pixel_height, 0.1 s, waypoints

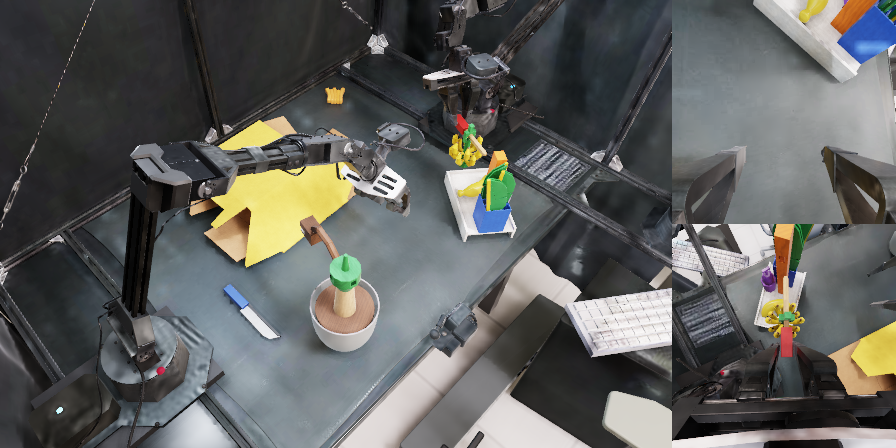R 267 749 903, 16 88 -44, -93 -1 -35, 17. L 114 819 715, 49 86 14, 66 -26 -71, 62. Camera 918, 0 78 63, 100 0 0

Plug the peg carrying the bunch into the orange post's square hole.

R459119169500501500483 L416201111511517492501
